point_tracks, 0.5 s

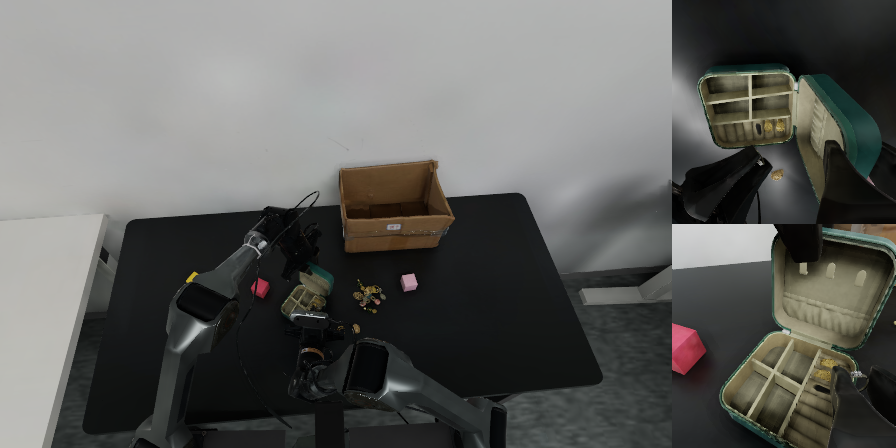R -46 224 1044, 7 -53 84, 100 9 -3, 18. L -65 110 1045, 26 53 81, 52 -78 35, 21. Camera 1050, 1 -55 -83
0: (312.4, 348.3, 0.942)
1: (310.7, 310.7, 1.044)
2: (325.5, 312.1, 1.043)
10: (294.6, 243.6, 0.948)
11: (314.9, 260.2, 1.052)
12: (306.1, 273.4, 1.037)

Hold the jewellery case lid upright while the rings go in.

0: (312.4, 348.3, 0.942)
1: (311.5, 310.8, 1.044)
2: (324.8, 312.1, 1.043)
10: (291.9, 246.0, 0.944)
11: (311.0, 260.8, 1.051)
12: (304.8, 274.1, 1.036)
